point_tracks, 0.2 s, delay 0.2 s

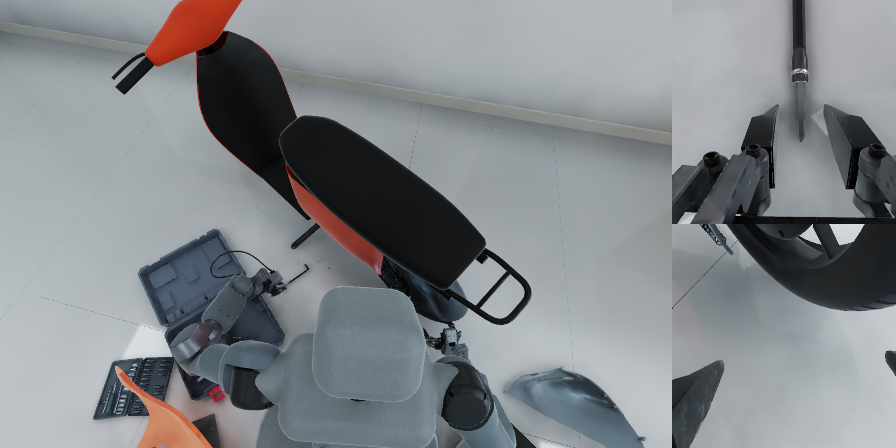R 403 412 1409, -14 -38 91, 98 -16 8, 101. L -238 283 1584, 43 14 89, 62 67 -41, 29. Camera 1515, 0 -52 -86
0: (448.3, 346.4, 1.299)
1: (421.1, 328.4, 1.404)
2: (449.8, 322.9, 1.414)
10: (267.8, 286.6, 1.477)
11: (286.8, 290.2, 1.574)
12: (280.8, 282.2, 1.594)

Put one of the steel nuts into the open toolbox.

10: (270.7, 279.7, 1.461)
11: (289.0, 281.8, 1.563)
12: (281.7, 274.7, 1.580)
